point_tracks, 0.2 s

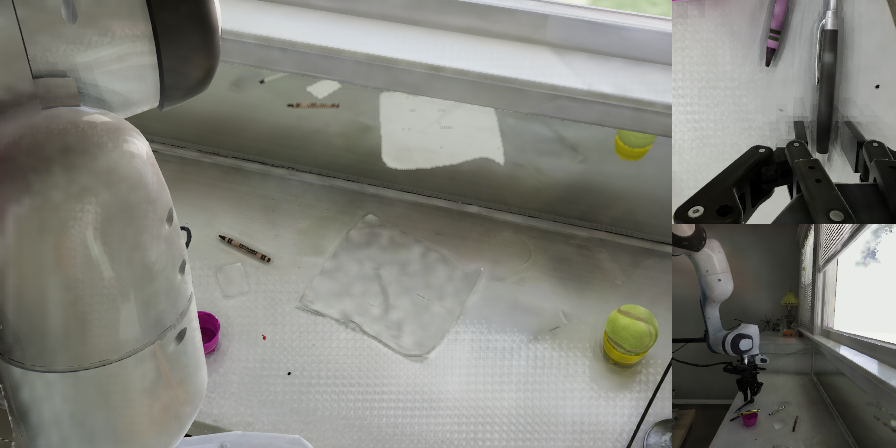R -328 138 1027, 3 67 74, -68 56 -48, 32. Camera 873, 0 -67 -74
0: (64.0, 271.1, 0.938)
1: (105.7, 315.6, 1.040)
2: (73.4, 339.7, 1.015)

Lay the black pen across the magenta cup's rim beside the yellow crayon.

0: (63.1, 273.1, 0.944)
1: (104.2, 316.9, 1.046)
2: (71.6, 341.1, 1.020)
